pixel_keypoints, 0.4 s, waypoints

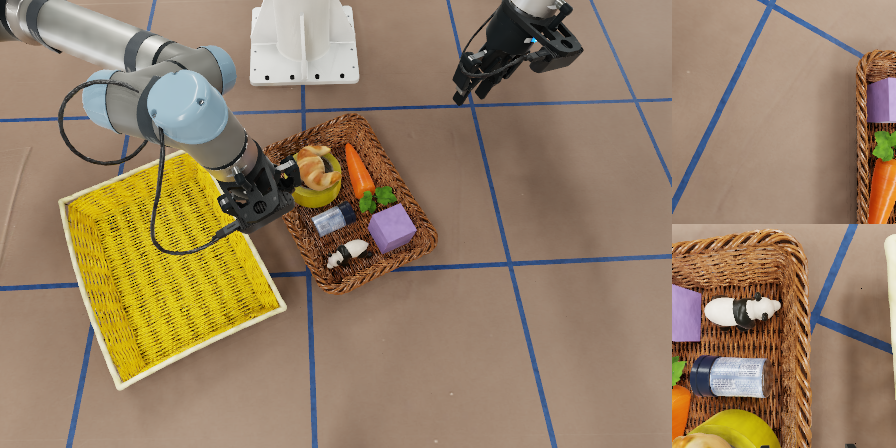R -107 -35 767, 19 32 93, -87 50 1, 54. L 241 -230 773, -24 51 83, -84 32 -44, 56. Camera 803, 3 -43 -90

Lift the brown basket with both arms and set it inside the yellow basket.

R415428500459454500421487500 L593321571552396566582384560
